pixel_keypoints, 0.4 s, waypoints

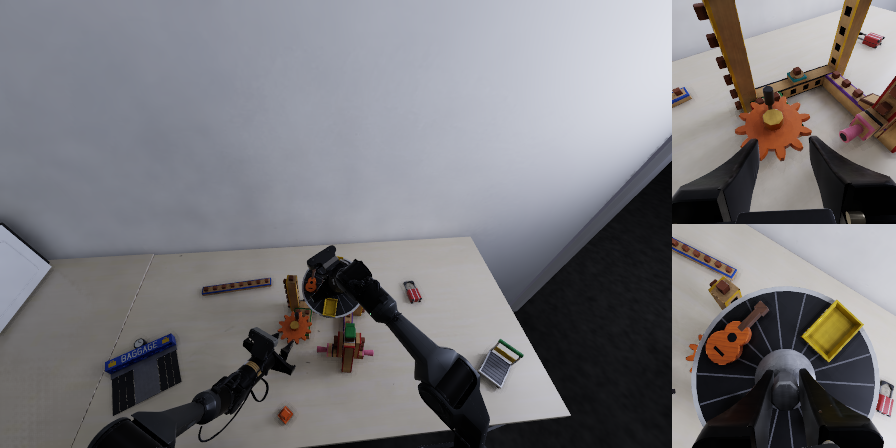R -8 165 811, -21 23 95, 80 -52 30, 20. L -158 348 843, 40 -19 90, 88 35 -32, 44. Camera 971, 2 -69 -72

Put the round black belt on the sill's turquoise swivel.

R496587497481592499489583495 L421712500457683498438665502
